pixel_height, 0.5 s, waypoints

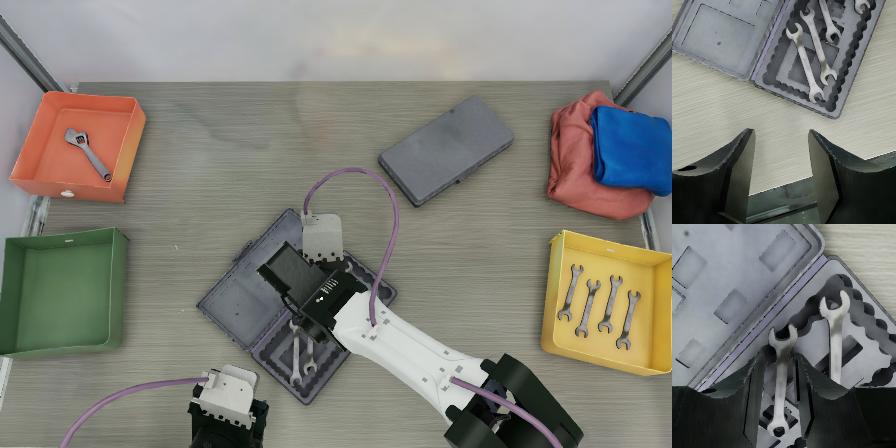R -23 827 204, -1 86 52, 100 -3 6, 22. L -128 734 26, 24 59 77, 96 -2 -29, 44. Camera 863, 0 93 37, 100 0 0

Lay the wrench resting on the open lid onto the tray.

R330297036498500500483 L246400129500500500501
